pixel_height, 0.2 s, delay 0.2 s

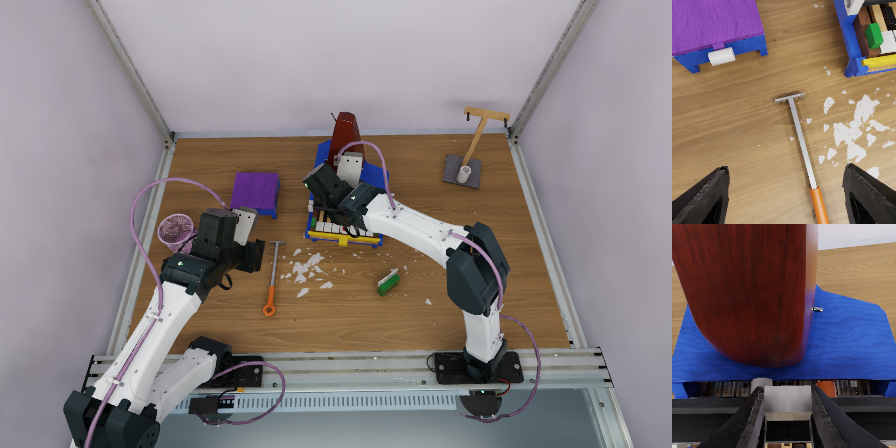R 26 776 554, 10 60 79, 99 0 -12, 22. L -205 786 394, 17 77 61, 96 0 -27, 60. Camera 968, -1 87 50, 100 1 0

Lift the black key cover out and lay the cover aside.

R349188196513500499478 L249245182500500500499
